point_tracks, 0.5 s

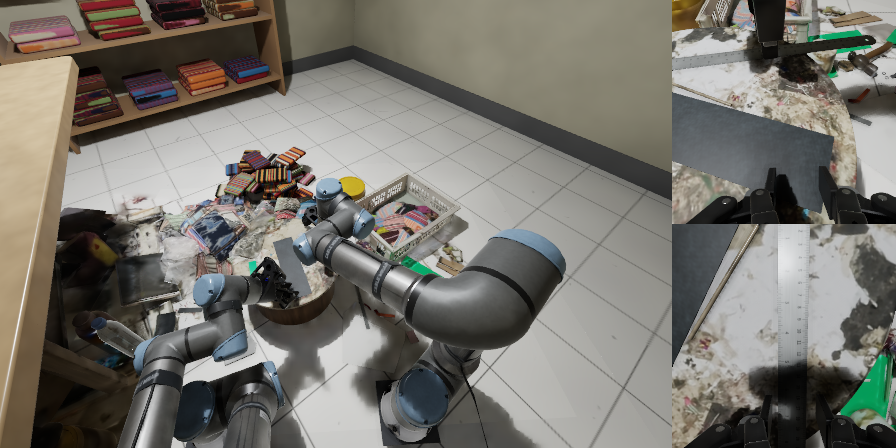R -19 106 996, 0 66 75, 65 -57 50, 40. L -144 214 895, 50 20 84, 64 57 -51, 39. Camera 846, 0 -66 -75
0: (330.1, 232.0, 0.906)
1: (325.2, 258.4, 0.981)
2: (336.1, 248.0, 1.011)
10: (265.4, 289.7, 0.794)
11: (296.8, 296.1, 0.880)
12: (286.6, 283.5, 0.910)

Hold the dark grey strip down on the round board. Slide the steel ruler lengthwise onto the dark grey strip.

0: (330.2, 233.1, 0.909)
1: (325.7, 259.2, 0.985)
2: (335.9, 249.4, 1.013)
10: (265.9, 291.0, 0.798)
11: (293.6, 293.0, 0.895)
12: (290.2, 288.7, 0.905)
